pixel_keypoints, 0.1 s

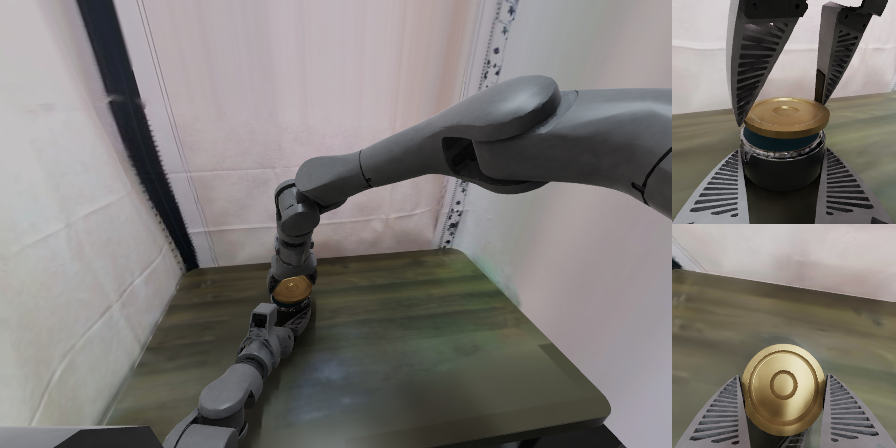R -122 170 749, -15 61 78, 94 -16 30, 108. L -131 238 750, 13 -16 98, 99 6 -12, 103. Base. Camera 582, 0 -88 -47

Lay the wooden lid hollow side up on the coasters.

R456562502435600505474587497 L438664500472631501434625499 B500500500
